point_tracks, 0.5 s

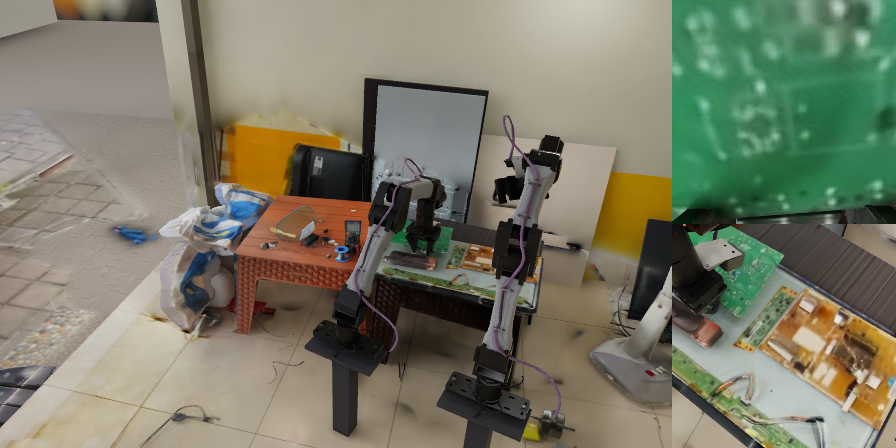R 488 -80 1543, -16 22 96, 98 -11 19, 89. L 288 91 1862, 0 87 49, 87 24 -42, 45. Camera 1039, 0 -87 -49
0: (532.9, 182.6, 1.427)
1: (493.2, 197.2, 1.532)
2: (529.2, 193.4, 1.553)
10: (424.5, 219.9, 1.803)
11: (430.8, 253.6, 1.848)
12: (412.6, 248.6, 1.876)

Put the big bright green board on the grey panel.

0: (532.8, 182.5, 1.427)
1: (493.1, 197.2, 1.533)
2: (529.3, 193.4, 1.553)
10: (427.2, 199.5, 1.705)
11: (437.0, 234.8, 1.757)
12: (411.8, 227.7, 1.791)
